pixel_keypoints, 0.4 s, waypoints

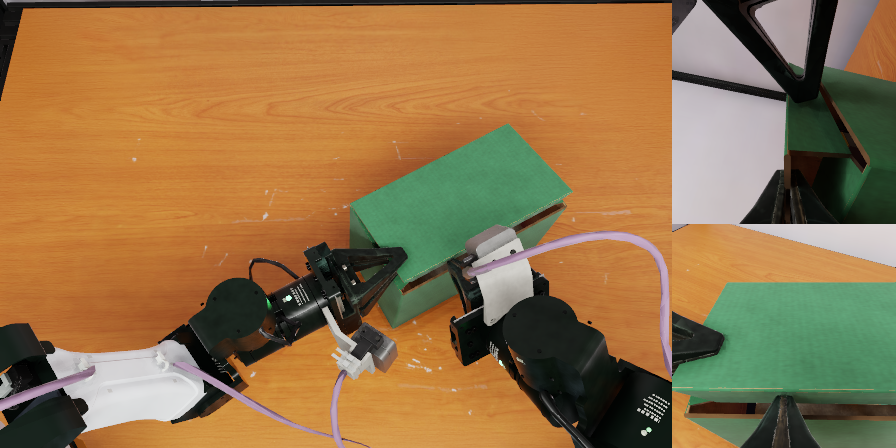R 128 49 695, -40 -54 74, 89 -43 17, 0. L 64 37 703, 89 -44 13, 14 53 84, 3. Camera 850, -2 -40 -92

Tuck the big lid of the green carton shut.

R685678511607574511623562511 L459623501557551505555538512
